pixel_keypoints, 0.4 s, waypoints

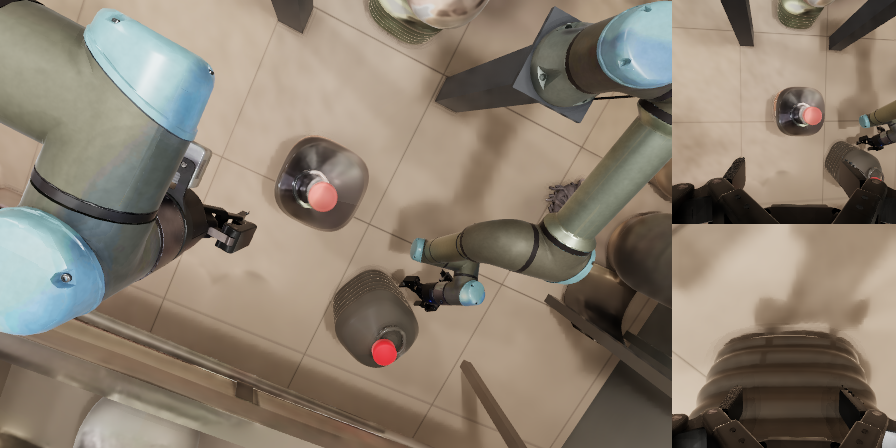R 262 256 1510, -50 16 85, 60 77 21, 87. L -164 -27 544, 6 -17 98, 90 43 2, 87. Camera 1531, 5 22 -97

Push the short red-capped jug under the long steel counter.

R590608500559591499576626501 L335492500414497500337443500
